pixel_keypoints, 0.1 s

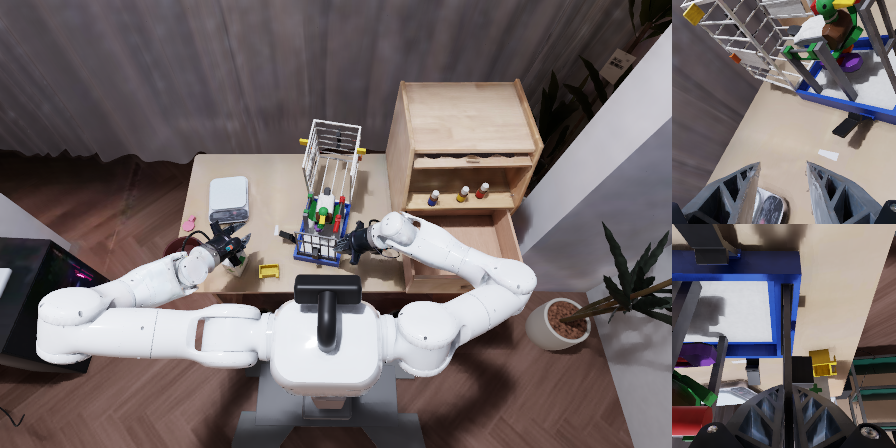R -1 75 1249, -71 21 68, -19 86 -47, 5. L -288 24 1203, 44 -41 80, 42 88 22, 28. Camera 1274, 1 -48 -88

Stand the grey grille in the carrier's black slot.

R527526507499533504499540508 L383538500414524501404499499
